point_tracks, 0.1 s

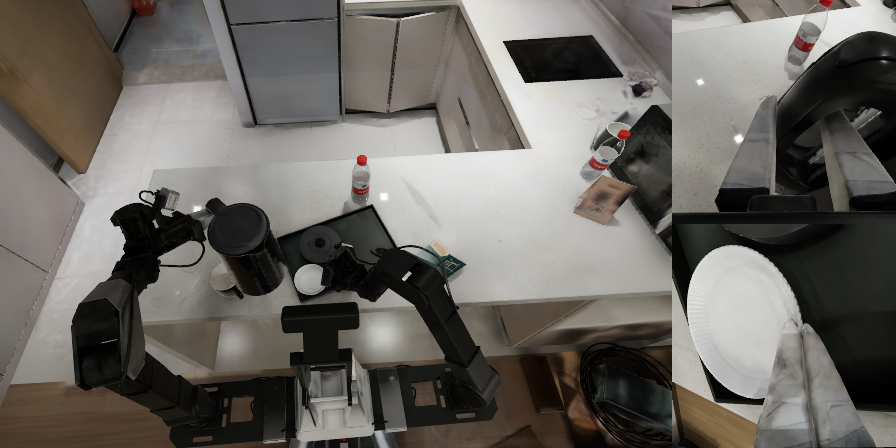R -28 169 1084, -51 9 86, 85 24 47, 3. L -298 -28 862, 65 -47 60, 75 27 -60, 29. Camera 1022, -2 -54 -84
0: (347.9, 280.5, 0.981)
1: (323.8, 278.2, 1.079)
2: (330.2, 279.4, 1.090)
10: (168.7, 236.6, 0.790)
11: (219.9, 215.0, 0.847)
12: (209.1, 210.1, 0.877)

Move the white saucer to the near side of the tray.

0: (347.7, 278.7, 0.972)
1: (323.9, 276.6, 1.070)
2: (329.5, 277.7, 1.079)
10: (168.8, 236.7, 0.790)
11: (216.7, 213.7, 0.856)
12: (212.3, 211.7, 0.868)
